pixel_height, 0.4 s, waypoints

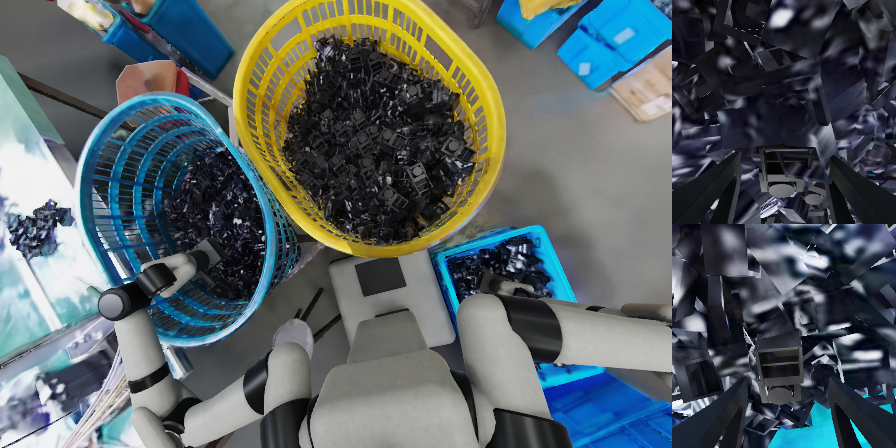R 381 959 -164, 2 100 6, -95 0 31, 51. L -466 582 -50, -11 98 14, -80 0 -61, 52. Camera 1256, -20 98 5, 98 20 0

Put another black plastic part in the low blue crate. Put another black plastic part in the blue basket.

R503267446475471505506 L209234760506500502494
